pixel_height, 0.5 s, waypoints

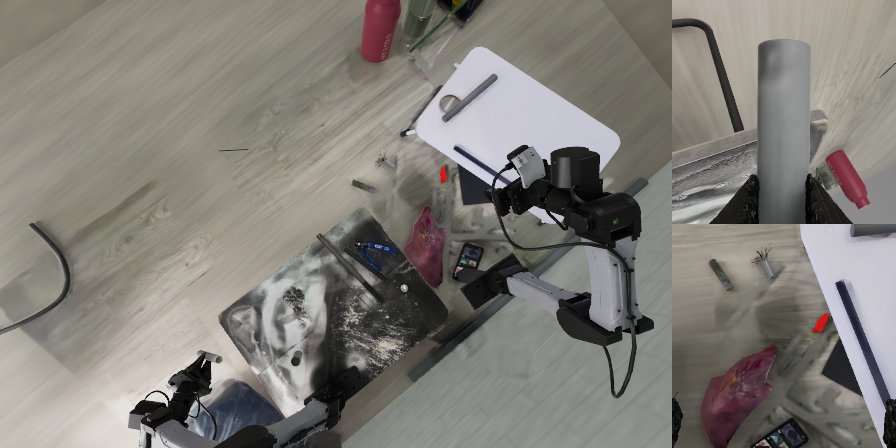R 400 759 155, -25 89 39, 84 0 55, 94. L -392 996 -329, 14 78 60, -61 -41 68, 20. Camera 1330, 0 100 7, 100 0 0

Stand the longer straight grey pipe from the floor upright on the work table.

R504183571 L231351392527455437480
